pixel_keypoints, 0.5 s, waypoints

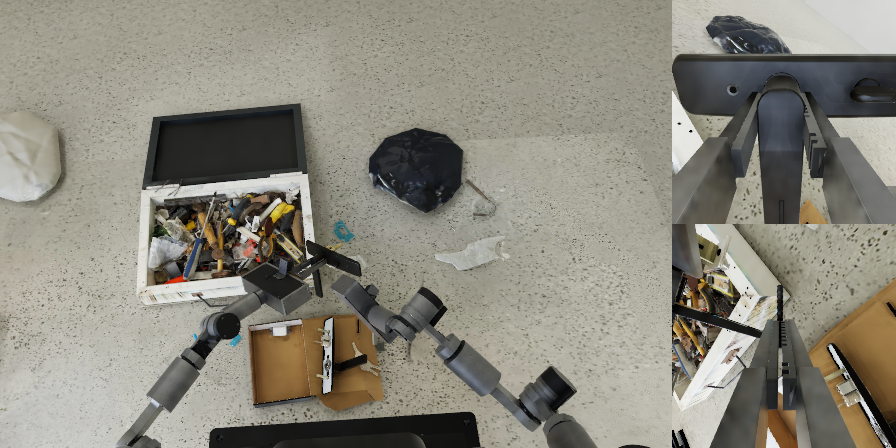R 19 171 1327, -35 -10 93, 63 71 31, 2. L -44 91 1356, 72 -42 55, 68 26 -68, 22. Camera 1428, -1 -46 -89

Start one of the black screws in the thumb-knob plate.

R525616470502585469504594468 L445590500485557506480553495
